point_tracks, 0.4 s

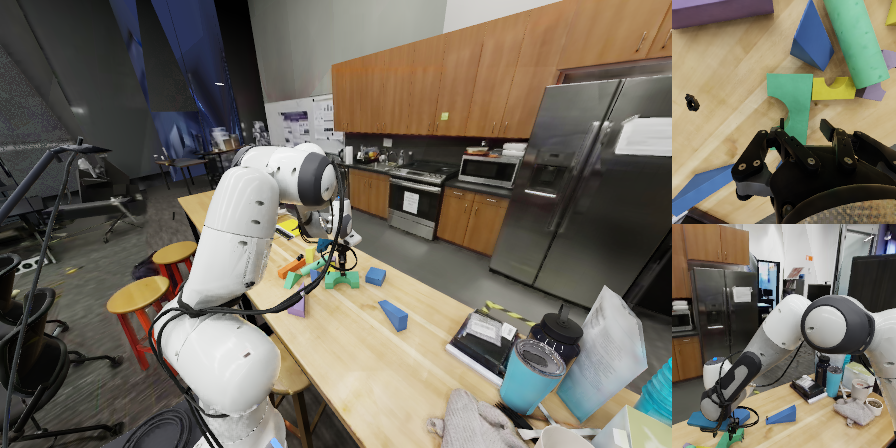R 32 209 1010, 5 90 44, 3 -44 90, 65. Camera 688, -5 -90 -44
0: (342.0, 247.5, 0.957)
1: (343.0, 276.2, 0.972)
2: (343.0, 264.4, 1.048)

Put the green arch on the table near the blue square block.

0: (342.0, 254.1, 0.972)
1: (343.0, 282.2, 0.987)
2: (343.1, 270.2, 1.062)
